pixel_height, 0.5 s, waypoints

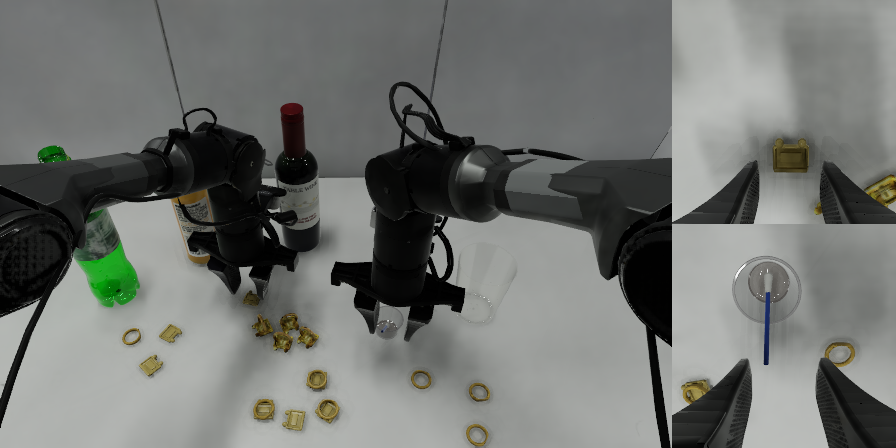R 65 491 340, -1 100 -2, 96 0 -28, 35. L -122 527 429, -2 100 -1, 97 1 -25, 34. Camera 561, 0 69 72, 100 0 0

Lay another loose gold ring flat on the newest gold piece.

R426364045500509498501 L249285034500500500501
